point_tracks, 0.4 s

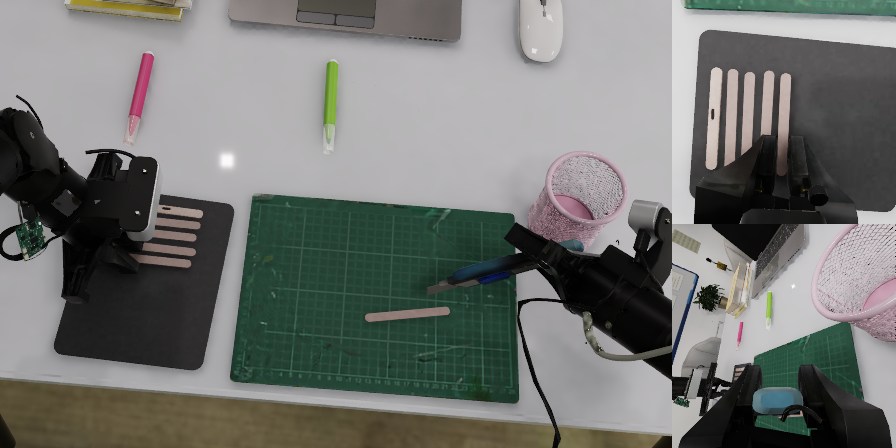R 192 22 814, -58 -47 66, 56 36 75, 29. L -226 32 894, 30 45 84, -10 89 -44, 8. Camera 853, 4 -42 -91
0: (630.3, 312.3, 0.734)
1: (520.9, 237.9, 0.796)
2: (540.0, 254.6, 0.832)
10: (64.1, 201.1, 0.793)
11: (125.0, 264.8, 0.888)
12: (130.3, 241.6, 0.900)

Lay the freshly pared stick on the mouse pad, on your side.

0: (630.1, 312.6, 0.734)
1: (526.7, 243.0, 0.806)
2: (534.5, 249.9, 0.821)
10: (65.1, 201.1, 0.792)
11: (124.3, 271.4, 0.884)
12: (132.9, 235.6, 0.903)
